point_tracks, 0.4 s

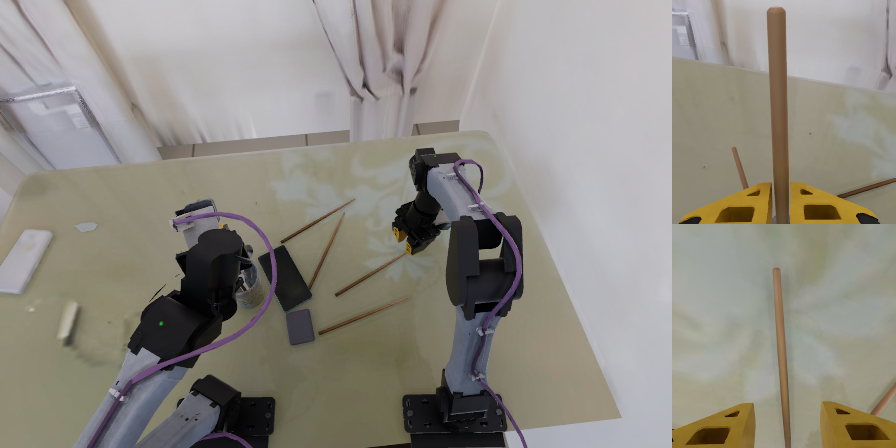R 162 45 953, -19 62 76, 51 72 -46, 24. L -213 13 718, -25 -55 79, 95 -30 9, 4. Camera 915, -2 -51 -86
0: (424.3, 210.2, 0.861)
1: (400.5, 236.5, 0.963)
2: (411.9, 250.8, 0.943)
10: (215.4, 276.4, 0.622)
11: (220.7, 229.3, 0.719)
12: (207.3, 233.5, 0.717)

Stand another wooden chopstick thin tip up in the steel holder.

0: (418.4, 218.9, 0.894)
1: (395.7, 242.0, 0.998)
2: (406.8, 256.3, 0.978)
10: (227.0, 293.6, 0.672)
11: (229.1, 247.9, 0.768)
12: (218.6, 251.1, 0.766)
